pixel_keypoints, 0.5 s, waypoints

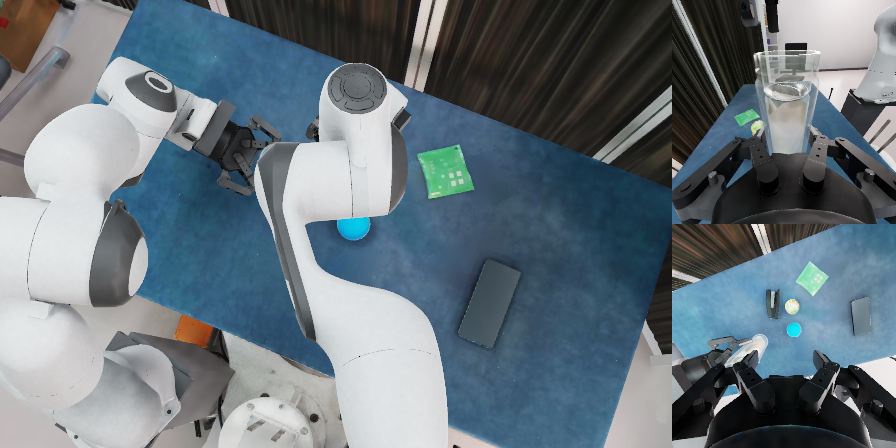R 17 -89 1205, -2 21 98, 77 63 -12, 85. L -98 -86 1341, 83 48 28, -45 88 -17, 59. Camera 1473, -1 -19 -98

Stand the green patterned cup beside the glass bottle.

R538394612504413599566433605 L299324533353390532364363527
